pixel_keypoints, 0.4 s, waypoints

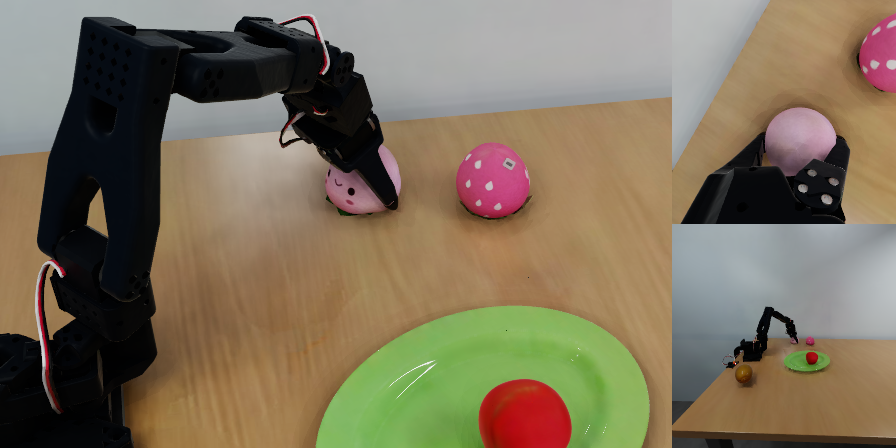R 15 -45 694, 22 43 87, 64 61 -46, 55. Camera 459, 0 -73 -68

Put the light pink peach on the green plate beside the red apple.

R484275453497374457547445461
